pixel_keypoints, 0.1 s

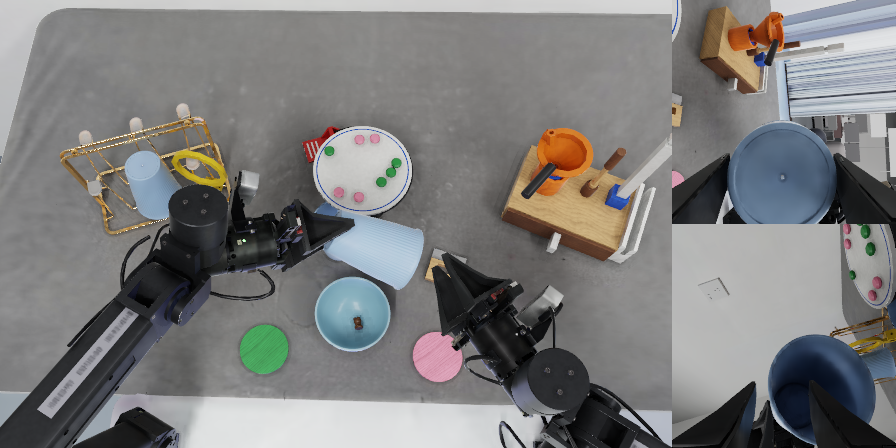R 135 56 734, -53 -77 36, -23 54 81, 31. L 1 10 746, 93 -15 35, 30 -27 -92, 60. Camera 976, -2 -37 -93

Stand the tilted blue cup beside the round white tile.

R667690492614554490599579486 L409535500506505526497517476
